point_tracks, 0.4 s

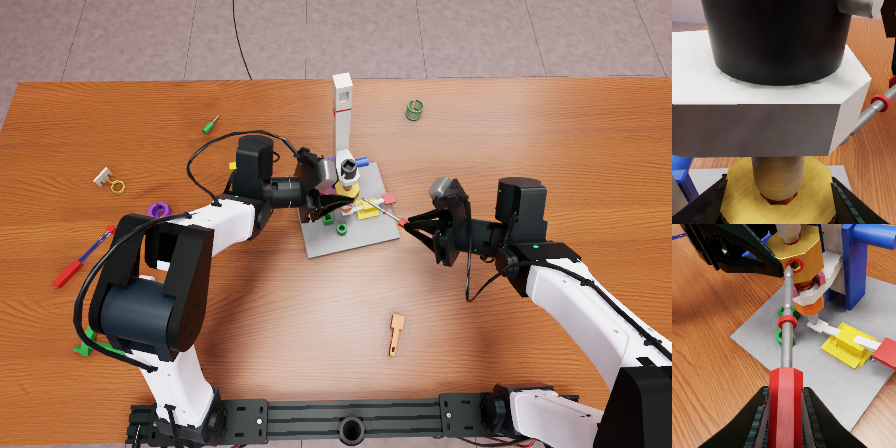R 137 2 701, -80 -17 58, 54 -63 56, 16. L 17 -64 745, 95 -7 32, 19 91 -37, 44. Camera 795, 1 -37 -93
0: (480.4, 237.7, 0.631)
1: (408.2, 231.4, 0.691)
2: (416.7, 218.9, 0.711)
10: (282.6, 192.7, 0.707)
11: (348.5, 205.1, 0.733)
12: (341.9, 175.5, 0.757)

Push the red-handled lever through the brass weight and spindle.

0: (480.4, 237.7, 0.631)
1: (410.1, 228.6, 0.695)
2: (414.9, 221.5, 0.706)
10: (281.4, 183.2, 0.681)
11: (348.2, 185.6, 0.710)
12: (346.4, 175.6, 0.716)
